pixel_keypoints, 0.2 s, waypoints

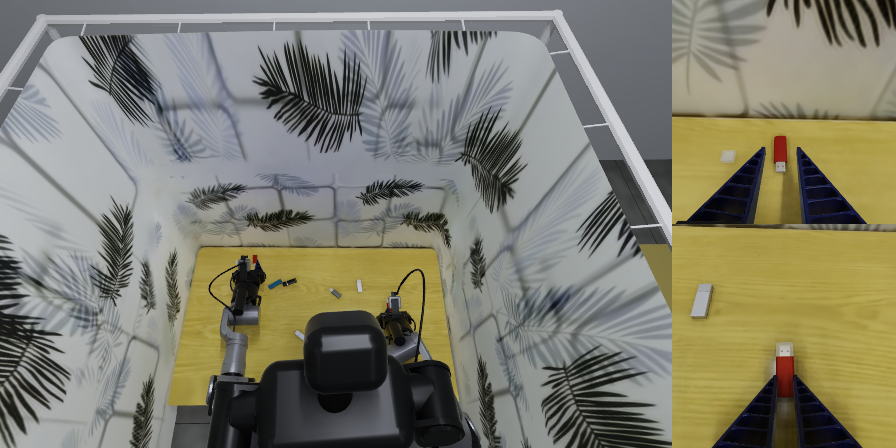R 208 326 1436, -4 -28 96, 100 -7 3, 17. L -332 150 1498, -4 -61 79, 100 -1 4, 33. Camera 1422, 0 -51 -86

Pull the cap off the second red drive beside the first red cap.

R554649484544621484550620483 L412599489428565487412560485
